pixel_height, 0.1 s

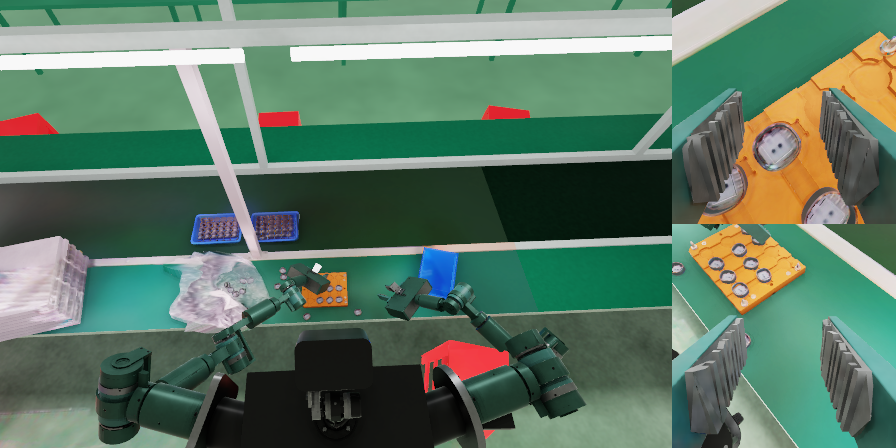R 174 1266 562, -56 69 46, 63 0 77, 39. L -69 1395 703, 37 76 54, 83 0 -56, 39. Camera 1440, 0 82 57, 100 1 0

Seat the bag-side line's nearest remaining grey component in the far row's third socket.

R385292175500500500498 L315273062502496499499
